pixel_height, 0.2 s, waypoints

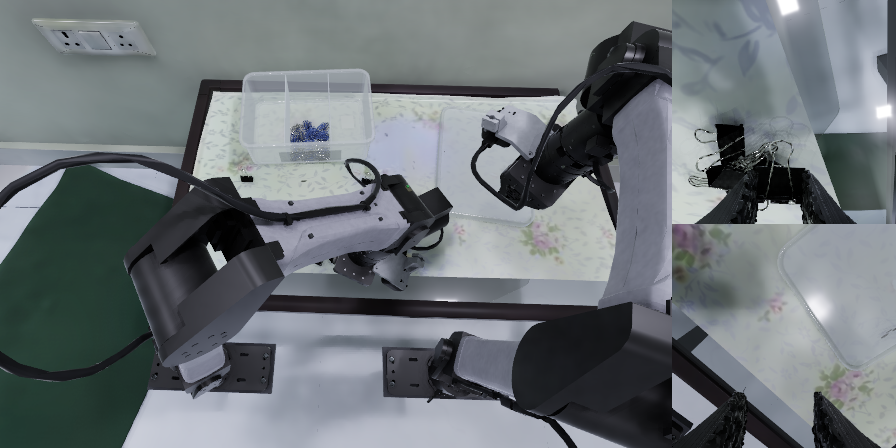R 265 459 244, -6 99 12, 71 -5 70, 34. L 21 620 183, -25 96 9, -37 -1 -93, 24. Camera 662, 0 93 38, 100 0 0

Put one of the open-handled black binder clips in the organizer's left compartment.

R514189203501500500501 L347256073500500499494
